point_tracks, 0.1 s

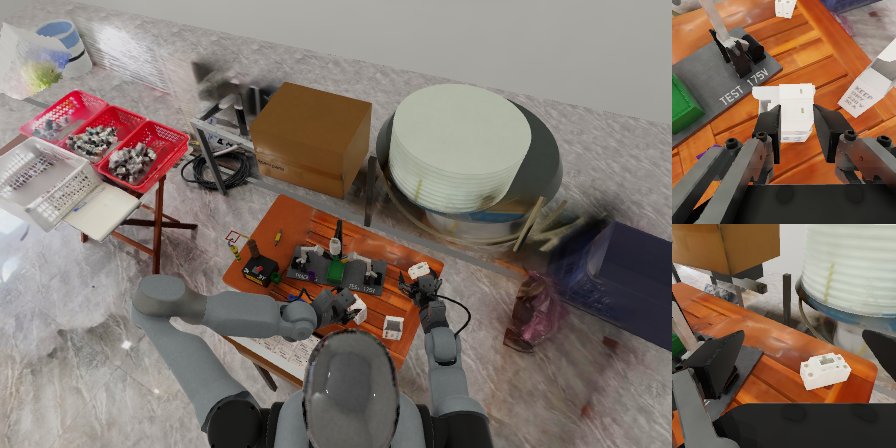R 264 152 1344, -11 -63 77, 99 -12 5, 98. L 67 269 1298, 58 5 81, 60 64 -47, 29. Camera 1338, -2 -57 -82
0: (424.6, 296.6, 1.251)
1: (397.2, 271.3, 1.341)
2: (431.8, 266.9, 1.346)
10: (335.1, 311.6, 1.201)
11: (361.5, 312.4, 1.287)
12: (352.1, 301.2, 1.309)

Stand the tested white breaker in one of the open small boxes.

10: (335.1, 312.5, 1.206)
11: (358.5, 310.0, 1.298)
12: (354.7, 305.4, 1.307)
